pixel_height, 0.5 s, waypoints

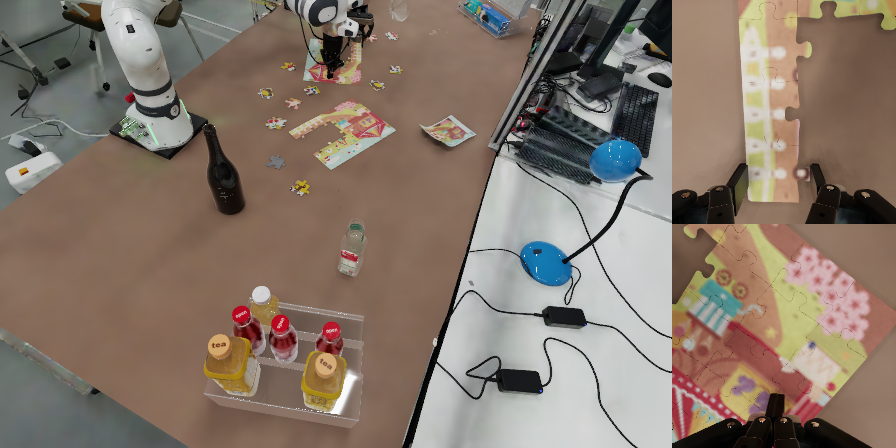R 30 856 1311, -1 100 1, 59 1 -81, 0. L 139 861 1561, 1 100 1, -100 1 5, 56. Camera 873, 5 82 56, 100 -6 0

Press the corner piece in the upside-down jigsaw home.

R330078004500500500501 L356042019500501500501
